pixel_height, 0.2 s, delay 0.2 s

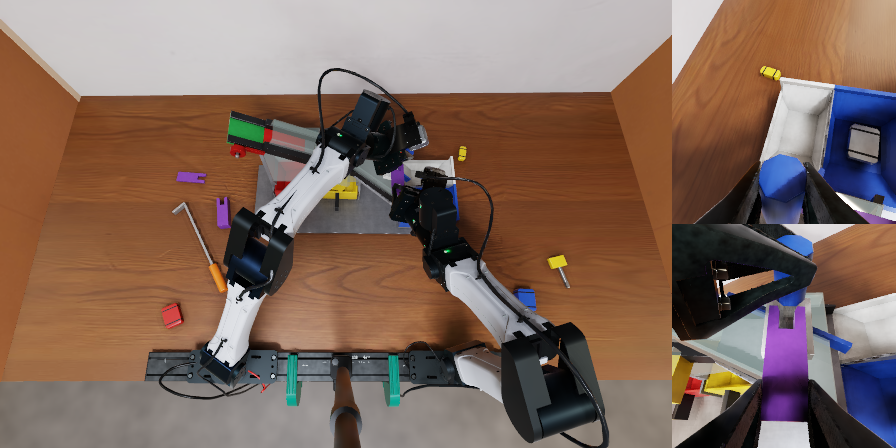R 143 743 337, -25 51 82, 88 47 -1, 27. L 158 719 420, 74 63 25, 21 13 -97, 25. Camera 891, -1 95 32, 100 1 0

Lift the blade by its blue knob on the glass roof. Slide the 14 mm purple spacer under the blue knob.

R400190143499500499473 L407152172500500500475
